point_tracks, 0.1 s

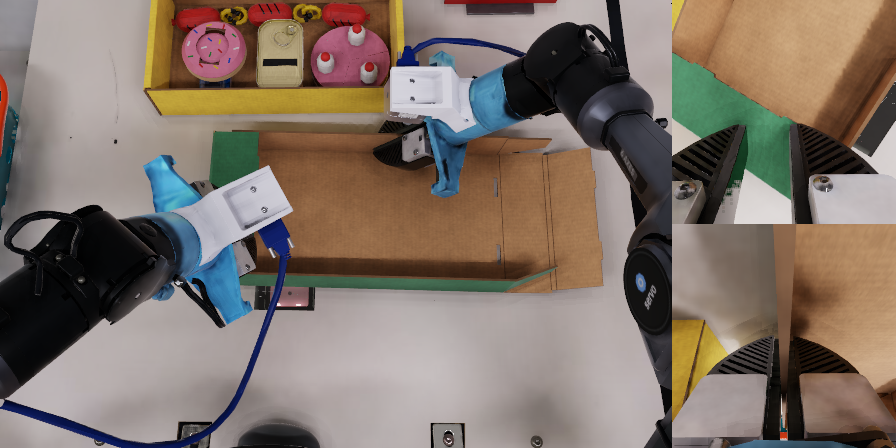R 62 -95 719, -62 19 76, -3 96 -27, 2. L -110 3 632, 20 -10 97, 46 89 0, 28. Camera 834, -1 -27 -96
0: (463.0, 113.5, 0.628)
1: (386.5, 138.0, 0.722)
2: (386.4, 155.1, 0.716)
10: (182.7, 240.9, 0.515)
11: (244.0, 246.2, 0.632)
12: (223.7, 206.8, 0.632)

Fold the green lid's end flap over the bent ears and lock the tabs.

0: (461.7, 115.2, 0.627)
1: (385.4, 140.3, 0.721)
2: (385.3, 155.5, 0.716)
10: (188.5, 252.0, 0.522)
11: (242.6, 254.3, 0.641)
12: (212.1, 216.3, 0.640)
